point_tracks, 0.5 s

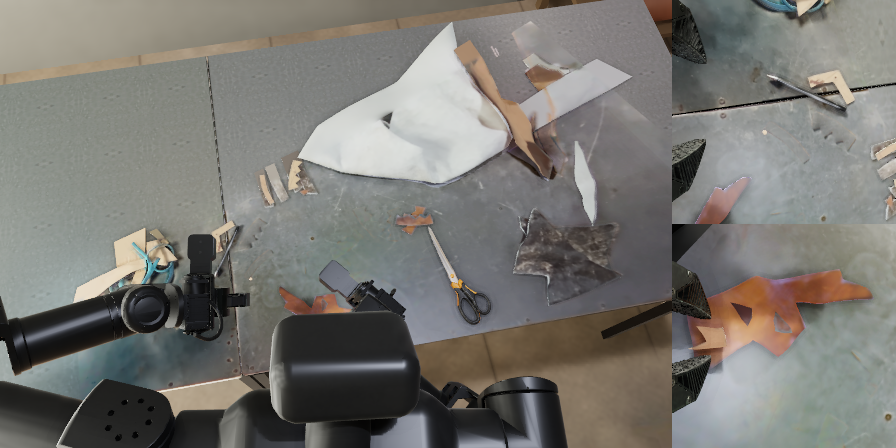R 41 216 1277, -16 25 95, 64 -71 29, 36. L -248 162 1216, -1 8 100, 100 -1 1, 70. Camera 1297, 0 -38 -93
0: (365.3, 313.4, 1.163)
1: (346.5, 327.8, 1.269)
2: (361.8, 309.3, 1.285)
10: (210.2, 301.5, 1.096)
11: (242.9, 298.2, 1.216)
12: (201.3, 298.7, 1.215)

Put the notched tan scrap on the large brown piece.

0: (393.1, 308.4, 1.118)
1: (366.1, 329.7, 1.220)
2: (391.3, 298.8, 1.246)
10: (210.3, 301.4, 1.096)
11: (242.9, 298.1, 1.216)
12: (201.3, 298.7, 1.215)
